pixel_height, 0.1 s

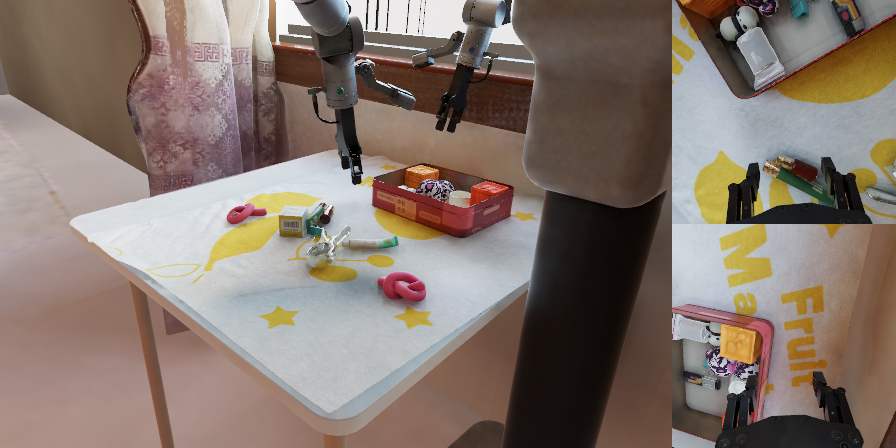R 257 241 1134, -26 96 -9, 59 23 77, 56. L 29 284 924, 12 98 18, 28 15 -95, 62. Camera 384, 0 40 92, 100 0 0

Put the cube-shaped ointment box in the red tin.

R446126142500500500501 L336173100496511501501
